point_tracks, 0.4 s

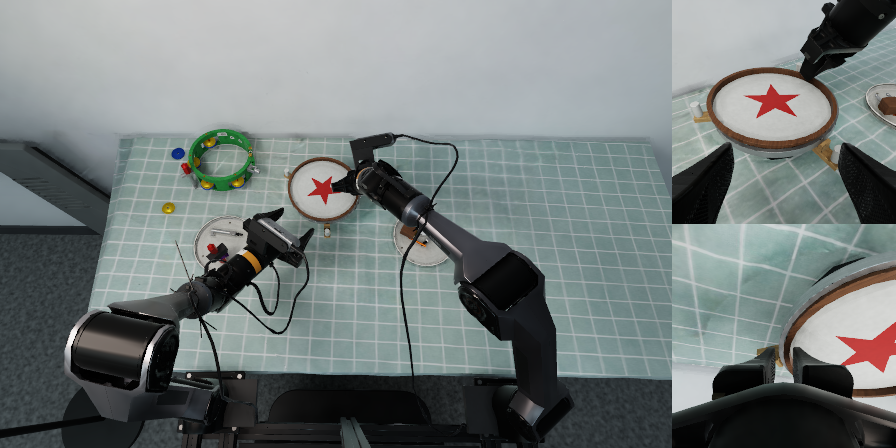R 53 -102 871, -12 -13 99, -97 21 -9, 15. L -89 -1 797, 56 -54 63, 80 55 -23, 75. Camera 851, 0 -39 -92
0: (369.5, 180.9, 0.753)
1: (366.2, 178.7, 0.872)
2: (351.6, 181.7, 0.869)
10: (255.4, 257.1, 0.722)
11: (311.8, 235.9, 0.786)
12: (277.3, 211.5, 0.808)

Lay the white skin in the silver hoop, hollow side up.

0: (371.6, 181.2, 0.753)
1: (368.0, 179.1, 0.873)
2: (353.6, 181.9, 0.870)
10: (255.4, 257.1, 0.722)
11: (311.7, 235.8, 0.786)
12: (277.4, 211.5, 0.808)
